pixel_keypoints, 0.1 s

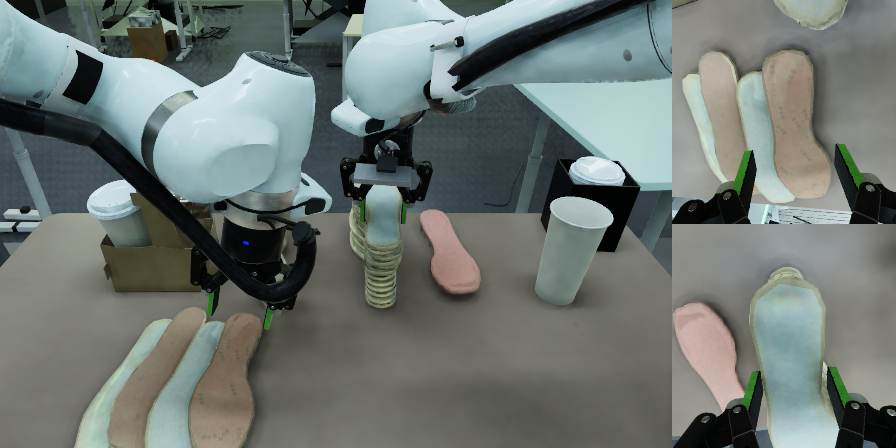R 77 -15 800, 0 83 56, -99 -6 9, 62. L -130 123 661, -22 83 52, 97 26 0, 73. Camera 562, 0 -83 -56

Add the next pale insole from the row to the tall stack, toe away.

R551387500576489499518484501 L412569529434681528367653529
